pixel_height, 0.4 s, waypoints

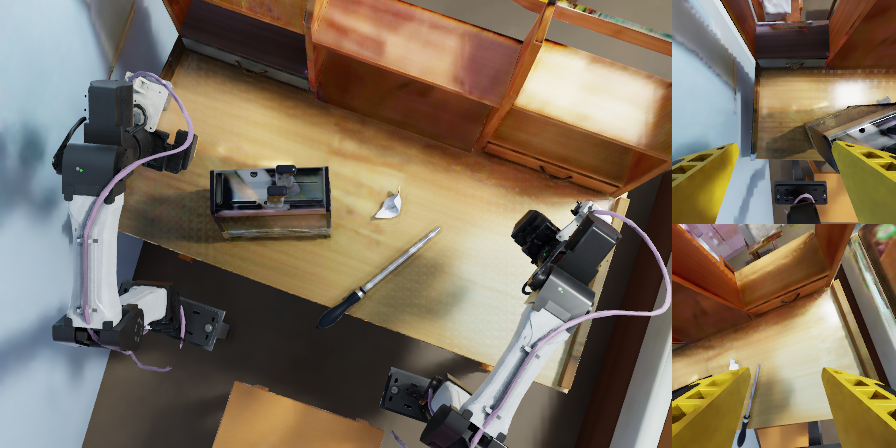R 359 1256 207, 14 85 51, 78 22 -58, 70. L -286 1181 366, 14 87 47, 95 1 -31, 94. Camera 1507, 0 98 18, 100 0 0

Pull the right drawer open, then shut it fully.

R559211199530541527482
